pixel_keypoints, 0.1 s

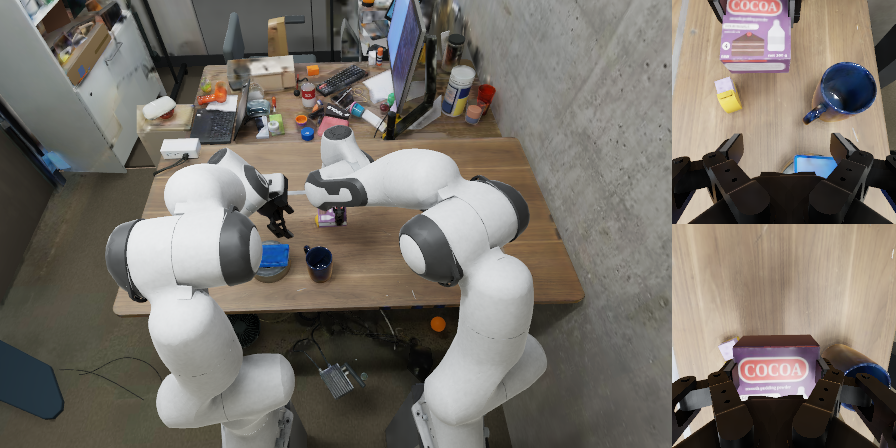R 8 -34 1227, 1 58 82, 5 82 -58, 65. L -139 -2 1207, 47 49 73, 5 82 -58, 85. Camera 1152, -1 -57 -82

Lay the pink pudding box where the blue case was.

R502446500502475491503492510 L435461504462512498462470498
